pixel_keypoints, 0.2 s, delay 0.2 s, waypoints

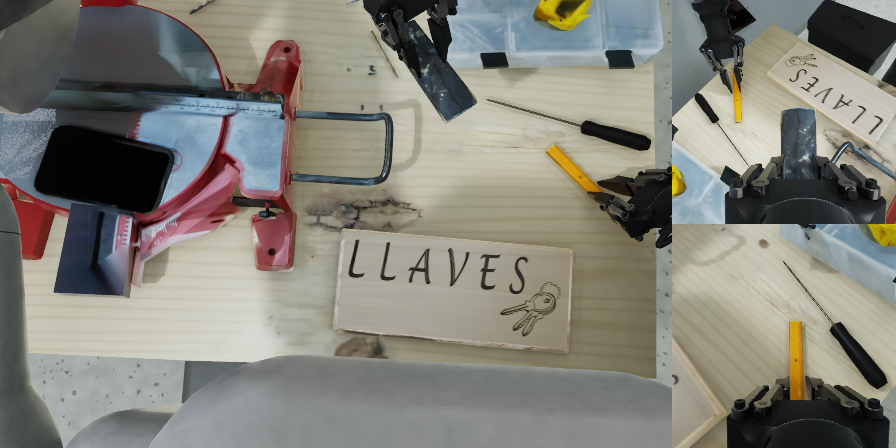R 334 -43 1039, -34 -20 92, 73 -67 13, 21. L 100 -170 873, 28 57 77, -83 54 -10, 31. Camera 1029, 0 -19 -98

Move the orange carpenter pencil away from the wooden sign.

R827476502744474501775430503 L570137500578279501609250500
